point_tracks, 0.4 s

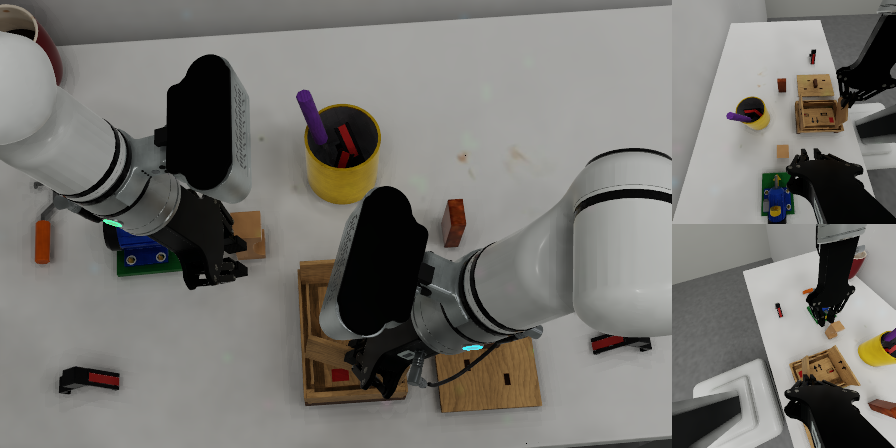R 20 110 700, -40 32 86, 27 -85 45, 4. L -92 29 732, 35 35 87, 7 92 -40, 17. Camera 795, 0 -39 -92
0: (429.5, 322.0, 0.597)
1: (355.9, 366.0, 0.695)
2: (363.1, 340.4, 0.705)
10: (160.7, 207.5, 0.627)
11: (233.2, 276.4, 0.725)
12: (232.2, 237.6, 0.739)

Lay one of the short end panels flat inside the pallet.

0: (449.8, 324.1, 0.613)
1: (354.6, 339.2, 0.708)
2: (371.1, 327.8, 0.719)
10: (160.7, 207.4, 0.628)
11: (233.2, 276.8, 0.725)
12: (232.1, 237.0, 0.740)
